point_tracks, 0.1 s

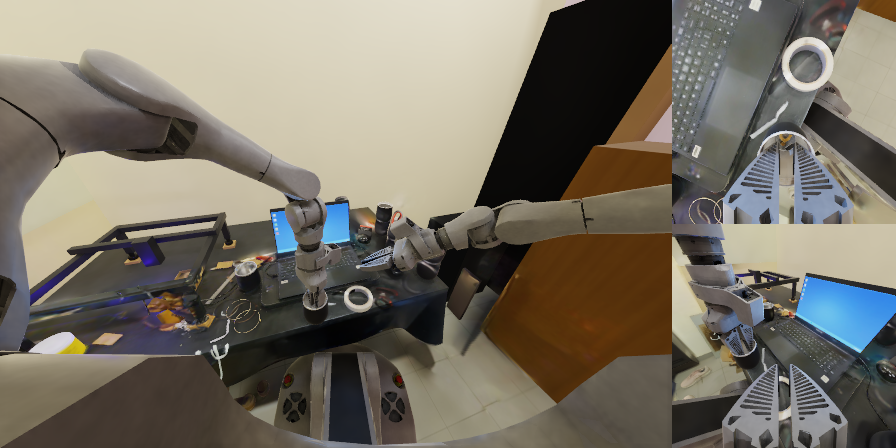R 97 136 645, -74 39 55, 35 -48 81, 18. L -67 263 633, 1 86 50, 63 39 -67, 24. Base. Camera 613, 0 -86 -51
0: (398.0, 253.8, 0.579)
1: (363.8, 268.6, 0.630)
2: (366.4, 261.2, 0.661)
10: (313.3, 277.8, 0.573)
11: (319.5, 309.0, 0.618)
12: (312.0, 300.0, 0.648)
base: (0.000, 0.000, 0.000)

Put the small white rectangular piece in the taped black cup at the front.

0: (398.0, 253.8, 0.579)
1: (363.8, 268.6, 0.630)
2: (366.4, 261.1, 0.661)
10: (313.1, 277.3, 0.576)
11: (319.4, 308.2, 0.622)
12: (311.8, 299.1, 0.652)
